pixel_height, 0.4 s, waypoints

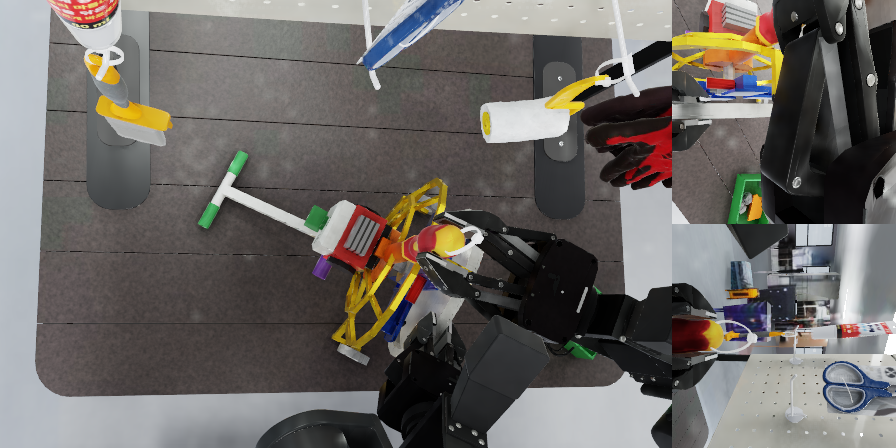R 196 542 51, -91 -2 41, 41 -1 91, 30. L 228 662 -28, 29 76 57, 89 0 -46, 13. Camera 856, 19 98 12, 98 -19 0

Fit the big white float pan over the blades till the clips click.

R444243314499500499479 L421325194501500500487
